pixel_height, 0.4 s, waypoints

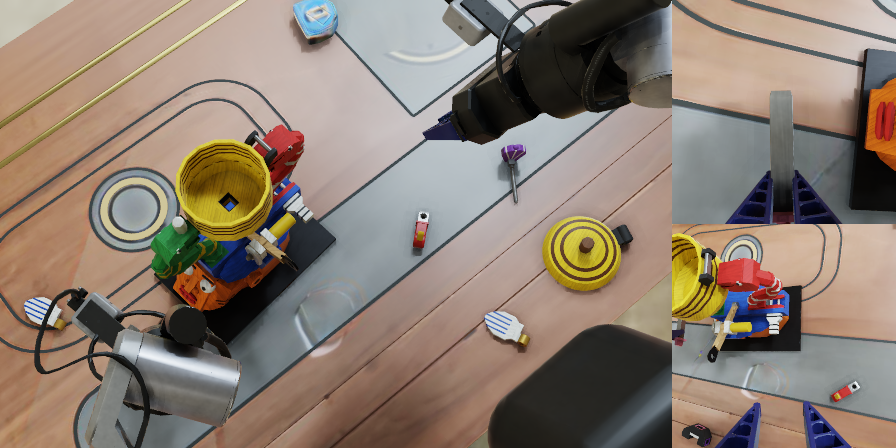R 107 889 432, -61 78 11, 61 37 70, 28. L -219 1139 242, -25 92 31, 60 -10 79, 14. Camera 1201, 0 94 34, 100 0 0

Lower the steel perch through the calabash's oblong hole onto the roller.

R315170380544497528501 L206341141518465460486
